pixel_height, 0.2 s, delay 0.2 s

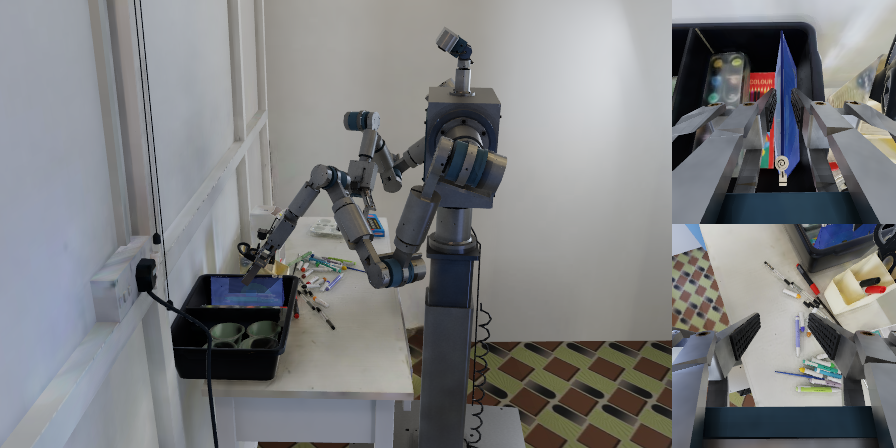R 41 701 1871, -21 82 -53, -92 1 39, 64. L -242 765 1667, -57 82 0, 3 1 100, 20. Camera 880, 0 34 94, 100 0 0

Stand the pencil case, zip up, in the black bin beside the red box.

R350230179500500500502 L248283098500500501489
